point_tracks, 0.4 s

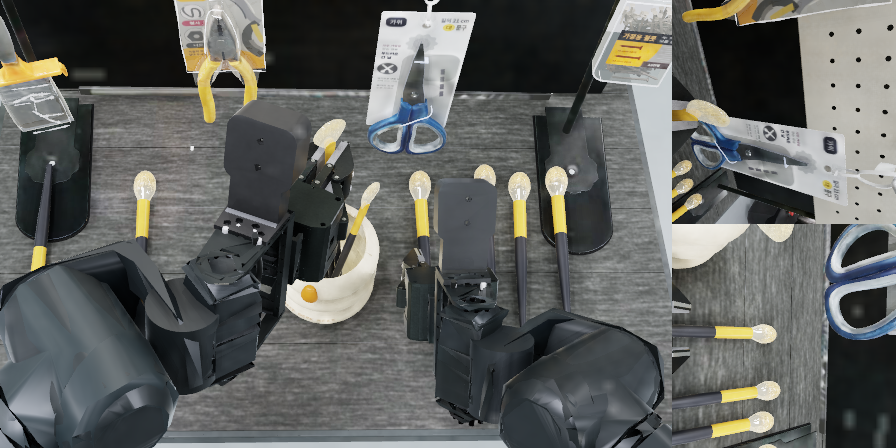R 99 42 900, -4 -30 95, 100 -1 4, 25. L -5 -53 750, 35 -56 75, 93 31 -20, 7. Camera 875, 3 -47 -88
0: (454.0, 312.2, 0.786)
1: (411.9, 266.1, 0.899)
2: (456.7, 265.7, 0.901)
10: (272.7, 243.2, 0.660)
11: (345.3, 165.8, 0.747)
12: (314.9, 156.1, 0.753)

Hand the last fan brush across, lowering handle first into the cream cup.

0: (452.8, 305.8, 0.795)
1: (410.9, 261.2, 0.909)
2: (456.1, 260.8, 0.910)
10: (274.0, 253.3, 0.673)
11: (341.1, 176.9, 0.763)
12: (319.4, 170.1, 0.767)
